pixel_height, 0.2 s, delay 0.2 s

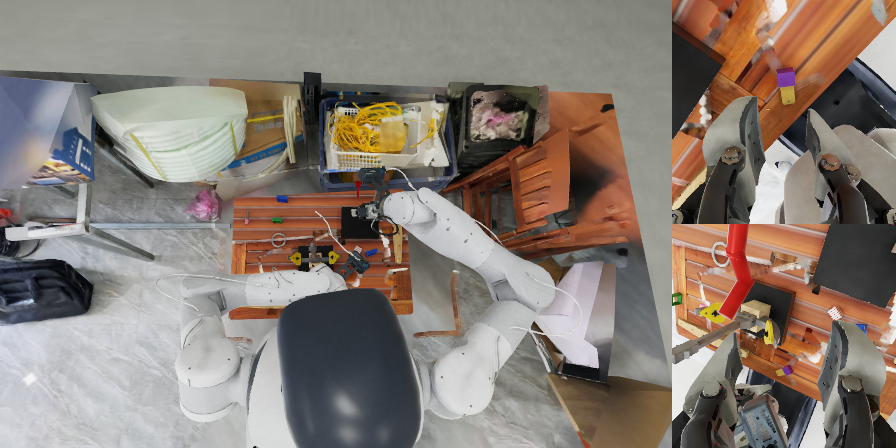R 80 1046 369, -44 86 26, 89 39 23, 55. L 28 1199 159, 22 97 9, 68 -8 -73, 29. Camera 1325, 0 95 30, 100 0 0

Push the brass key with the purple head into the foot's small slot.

R362212279500500500501 L346291095485496522501
